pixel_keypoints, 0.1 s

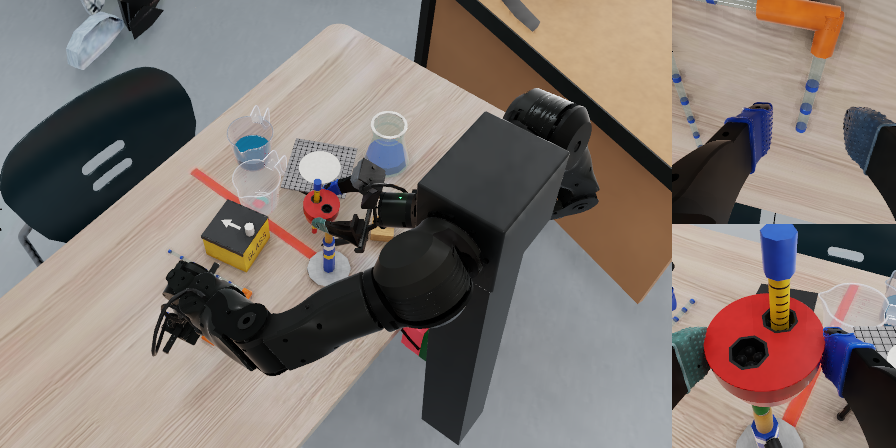R -21 -29 1238, -94 -2 35, 22 -81 54, 62. L -245 164 1270, -18 36 92, -43 81 -40, 41. Camera 1206, 1 -56 -83

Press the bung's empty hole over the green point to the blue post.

R557481508488498520493469502 L359614500349666499369616501
